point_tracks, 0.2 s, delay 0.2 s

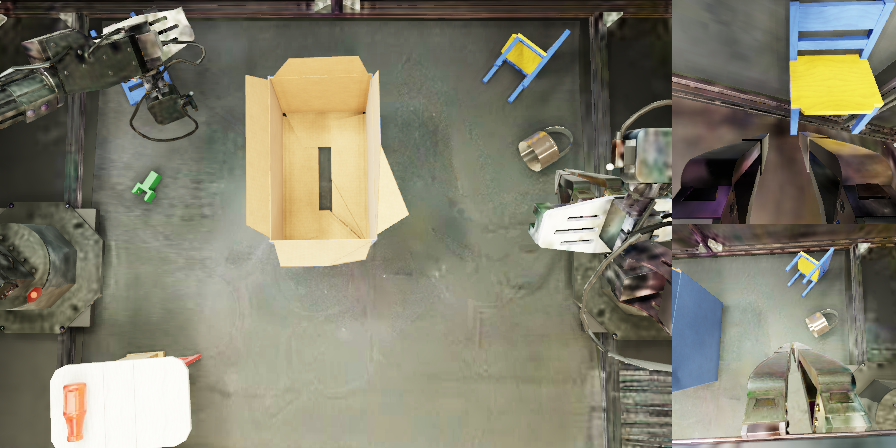R 265 -55 609, -10 -58 81, 99 -6 8, 0. L -295 -298 798, -22 -44 87, -92 40 -3, 25. Camera 848, -1 -10 -99
0: (619.6, 239.1, 0.512)
1: (555.6, 177.3, 0.608)
2: (572.1, 176.3, 0.610)
10: (134.0, 39.4, 0.693)
11: (129.0, 34.3, 0.797)
12: (156.5, 22.8, 0.798)

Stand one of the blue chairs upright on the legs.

0: (619.7, 239.3, 0.512)
1: (555.8, 177.5, 0.608)
2: (572.2, 176.5, 0.610)
10: (131.2, 38.9, 0.693)
11: (126.3, 34.7, 0.797)
12: (154.1, 22.5, 0.798)
